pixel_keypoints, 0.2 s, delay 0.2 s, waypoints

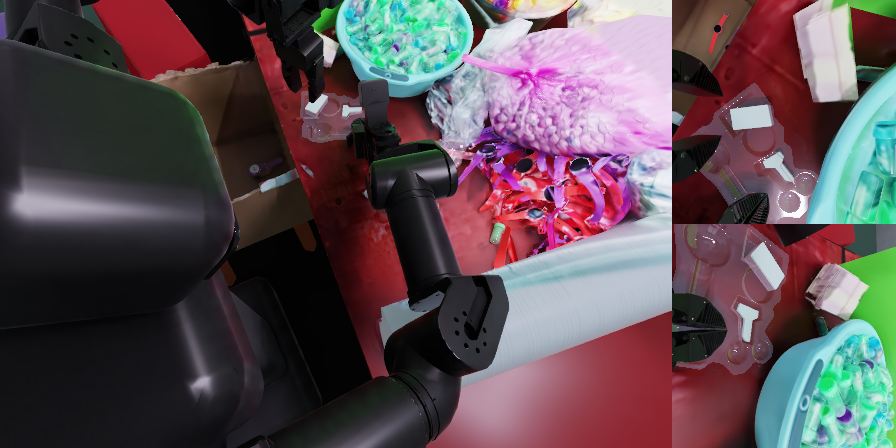R 56 -223 880, -16 -47 87, 98 -20 8, 0. L -66 -284 840, 3 40 91, 79 54 -27, 41. Camera 751, 0 -37 -93

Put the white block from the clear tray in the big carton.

R537376503519356503530353504 L477228506490302511469288503
